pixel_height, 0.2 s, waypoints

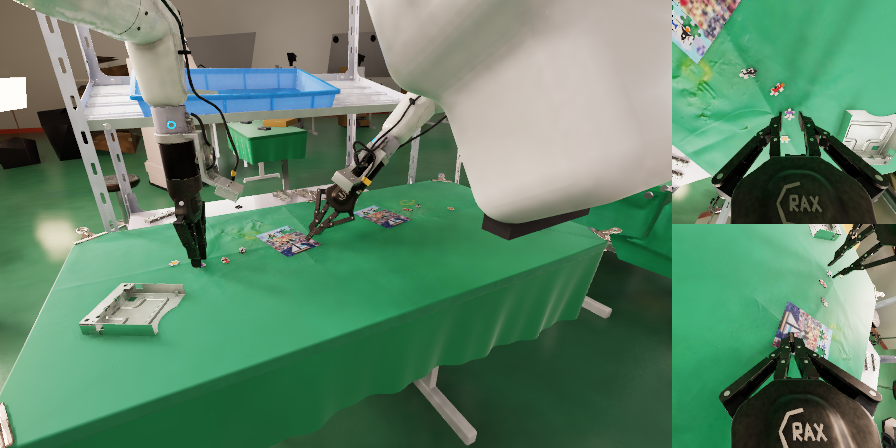R -62 359 744, -64 71 -31, -76 -50 41, 0. L -290 361 639, 2 100 0, 2 0 -100, 30. Camera 381, 0 40 92, 100 0 0

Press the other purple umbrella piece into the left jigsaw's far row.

R310236021500500500500 L199258021501500500501
